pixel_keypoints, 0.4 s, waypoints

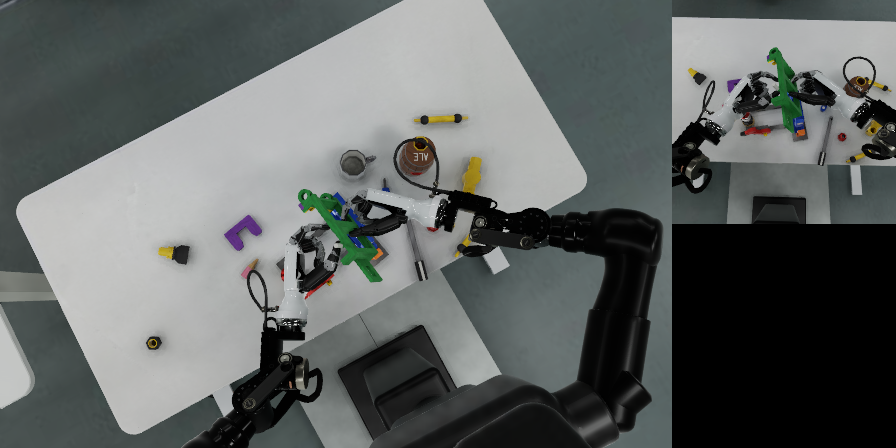R 19 10 1128, -81 38 -44, -55 -74 38, 16, tips -66 137 177, -68 169 195, -65 125 143, -84 131 131, -103 137 120. L -6 22 1105, 67 -66 -33, -56 -75 35, 28, tips 39 113 195, 41 174 210, 45 124 155, 66 127 146, 87 134 139. Camera 1395, 0 -11 -99

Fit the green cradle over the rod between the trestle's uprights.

R560472500514514503507502497i500500500 L462567492497487493514521491t500500500i500500500
